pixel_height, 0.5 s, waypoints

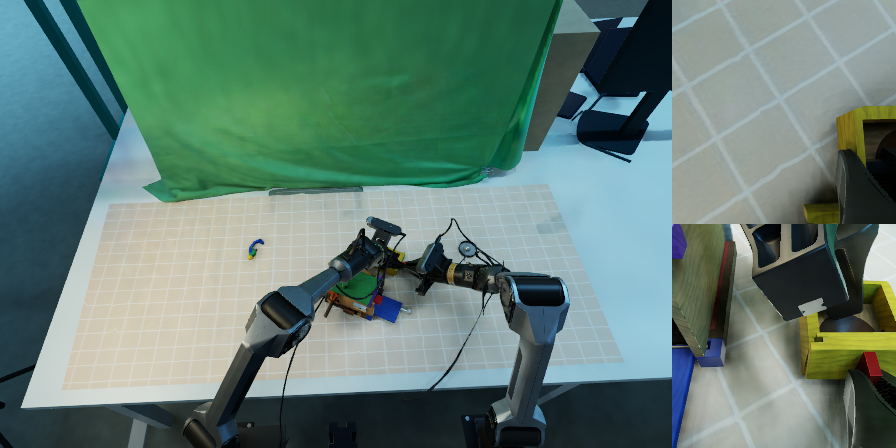R 173 1000 531, -74 52 42, 47 -5 88, 5. L 106 995 562, 25 86 44, 88 -1 -48, 16. Camera 1027, -2 83 56, 100 2 0

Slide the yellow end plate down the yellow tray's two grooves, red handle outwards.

R407268021499500500495 L382257032500501500484
